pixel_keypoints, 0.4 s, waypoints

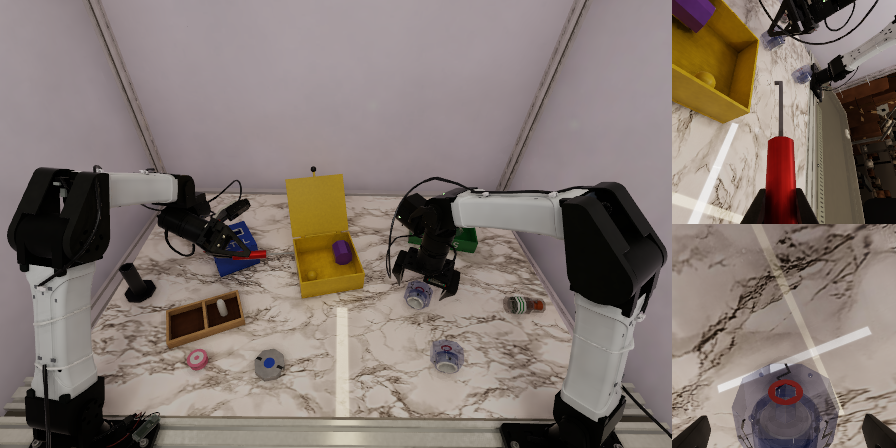R 199 151 740, -4 75 66, 91 30 -30, 94. L -200 64 694, 90 43 2, 16 -28 -95, 18. Camera 643, 2 -76 -65

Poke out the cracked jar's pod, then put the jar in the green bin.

R592553527558592525607619519 L361508500410542512411545488
